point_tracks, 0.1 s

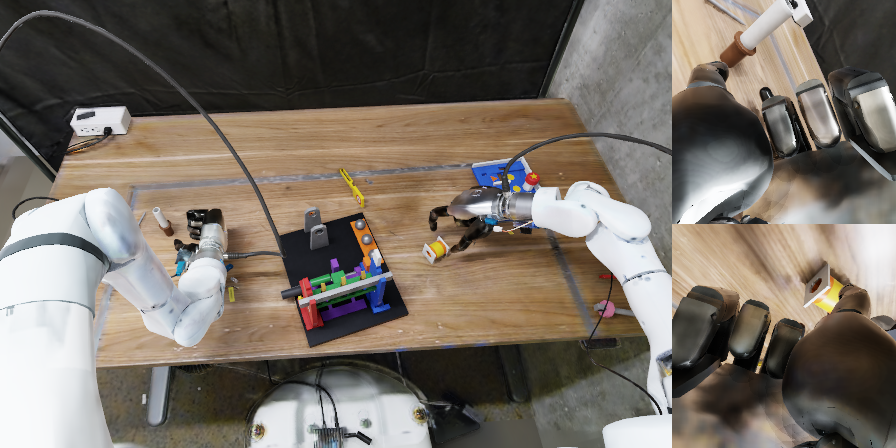R 249 32 958, -22 65 73, 51 71 -48, 55, tips -24 -134 241, -23 -201 242, 3 -143 142, 23 -147 143, 40 -148 124. L -354 20 993, -87 -17 47, 41 -76 50, 41, tips -46 142 233, -46 192 233, -19 151 138, 1 153 133, 18 163 120. Camera 875, 0 -55 -83
0: (470.7, 201.9, 0.871)
1: (436.3, 226.5, 0.976)
2: (457.6, 250.8, 0.940)
3: (-0.024, -0.134, 0.241)
4: (-0.023, -0.201, 0.242)
5: (0.003, -0.143, 0.142)
6: (0.023, -0.147, 0.143)
7: (0.040, -0.148, 0.124)
10: (222.5, 242.1, 0.937)
11: (191.7, 222.7, 1.009)
12: (176.3, 242.7, 0.978)
13: (-0.046, 0.142, 0.233)
14: (-0.046, 0.192, 0.233)
15: (-0.019, 0.151, 0.138)
16: (0.001, 0.153, 0.133)
17: (0.018, 0.163, 0.120)

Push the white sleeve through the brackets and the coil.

0: (470.7, 201.8, 0.870)
1: (436.5, 226.6, 0.976)
2: (457.4, 250.6, 0.940)
10: (219.5, 242.2, 0.942)
11: (189.3, 221.9, 1.013)
12: (173.3, 242.3, 0.982)
14: (-0.045, 0.191, 0.233)
